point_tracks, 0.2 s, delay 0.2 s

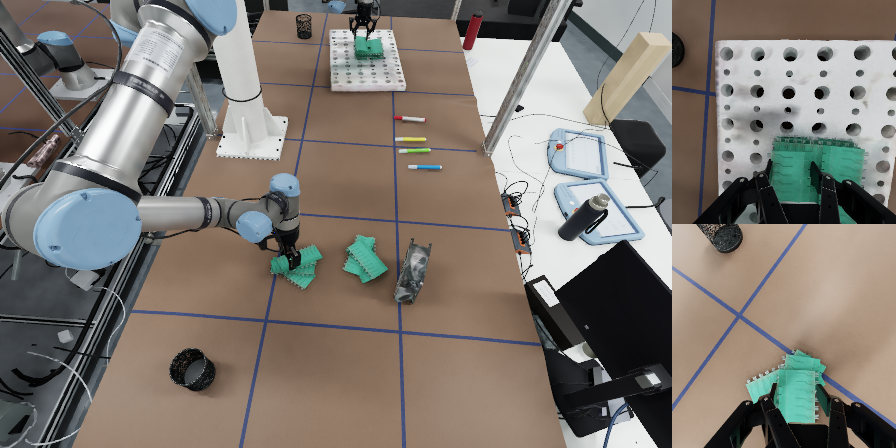R -154 116 1095, -7 71 70, -50 -64 59, 65. L 130 -975 1805, -8 65 75, 100 1 9, 60. Camera 1004, 1 -58 -82
0: (286.7, 234.6, 1.011)
1: (293.5, 270.0, 1.070)
2: (282.4, 251.3, 1.120)
10: (363.8, 13.2, 1.715)
11: (368.2, 39.1, 1.809)
12: (353.2, 38.2, 1.802)

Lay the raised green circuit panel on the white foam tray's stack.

0: (286.9, 235.9, 1.015)
1: (293.6, 271.0, 1.075)
2: (282.5, 252.3, 1.125)
10: (363.7, 14.1, 1.722)
11: (364.9, 39.7, 1.815)
12: (356.3, 39.1, 1.811)
